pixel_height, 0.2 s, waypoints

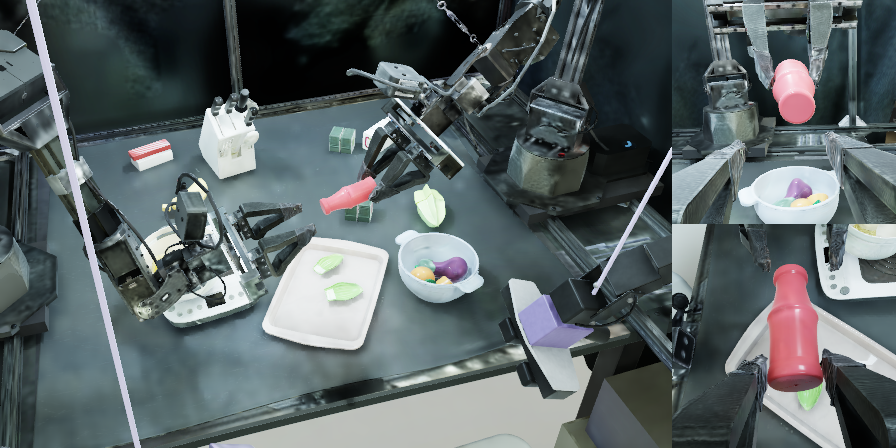R 44 530 737, -72 63 -31, -39 0 92, 28. L -45 561 708, 88 -29 38, 40 0 -92, 40. Camera 744, 0 62 78, 100 0 0

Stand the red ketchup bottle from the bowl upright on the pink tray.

R370188214500500500472 L302219187500500499499
